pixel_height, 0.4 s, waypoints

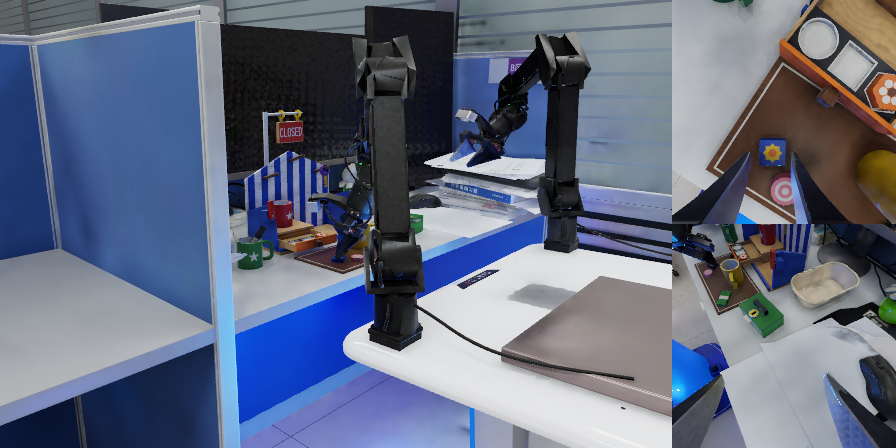R 321 197 1425, -76 62 -19, -25 -1 97, 87. L 11 338 1102, -37 93 7, 19 0 98, 36. Camera 365, 0 25 97, 100 0 0

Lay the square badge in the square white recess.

R462161167500500500501 L340254019499502500501
